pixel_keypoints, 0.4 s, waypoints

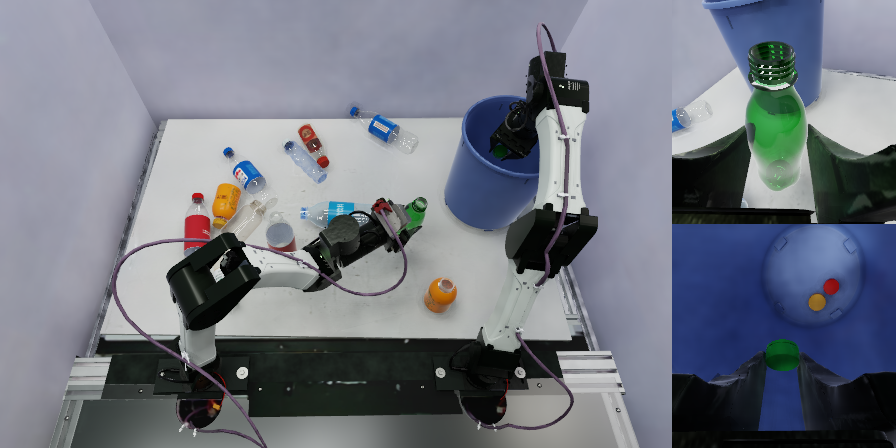R 375 -165 926, 9 10 99, 76 64 -14, 29. L 165 -16 886, 86 -47 19, 51 82 -25, 48. Camera 951, 0 -51 -86

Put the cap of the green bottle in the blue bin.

R656408628643434607650442608 L530551548579526547574512540
